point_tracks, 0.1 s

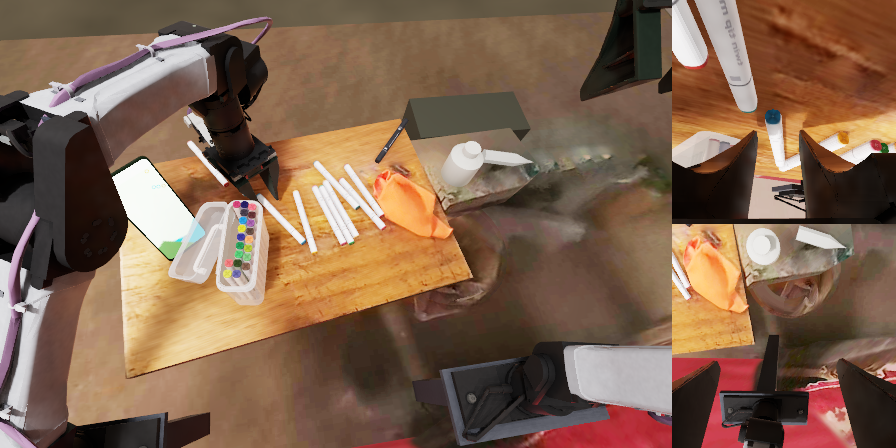R 292 -142 340, -13 -9 99, 98 -13 12, 87. L -126 -46 602, 8 59 80, 74 -58 35, 31. Camera 549, 5 -42 -91
0: (814.4, 20.0, 0.222)
1: (583.2, 84.3, 0.334)
2: (679.4, 75.4, 0.347)
10: (243.1, 143.8, 0.505)
11: (275.6, 189.3, 0.611)
12: (251.7, 205.6, 0.593)

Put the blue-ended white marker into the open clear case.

0: (814.5, 19.9, 0.222)
1: (583.2, 84.2, 0.334)
2: (679.5, 75.3, 0.346)
10: (243.0, 147.3, 0.511)
11: (274.2, 193.4, 0.615)
12: (250.6, 208.8, 0.597)
